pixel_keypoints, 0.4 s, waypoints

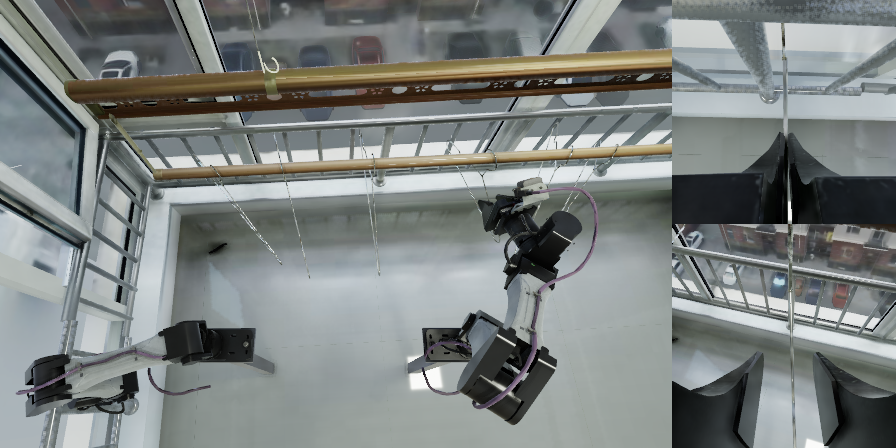R 362 -54 961, -31 -78 55, 95 -28 13, 41. L -711 502 1225, -78 29 55, -9 -93 37, 2. Camera 1031, -1 -39 -92

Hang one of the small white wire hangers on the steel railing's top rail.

R682526500641472500667459501 L287748502266749497265756499
